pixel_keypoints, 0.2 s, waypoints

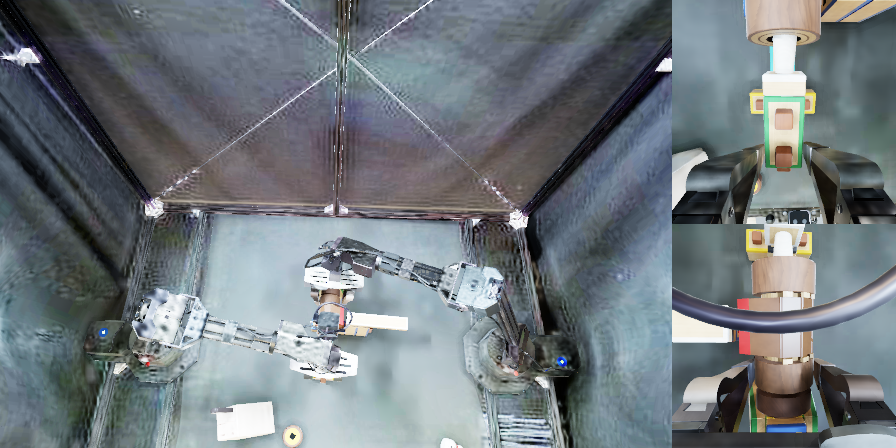R -16 207 1155, -11 70 71, -99 -11 -5, 54. L -30 362 1053, -1 45 89, 100 8 -3, 31. Camera 1246, 2 -44 -90

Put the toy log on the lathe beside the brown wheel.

R499572501501615501489612503 L487706510492718509485717508
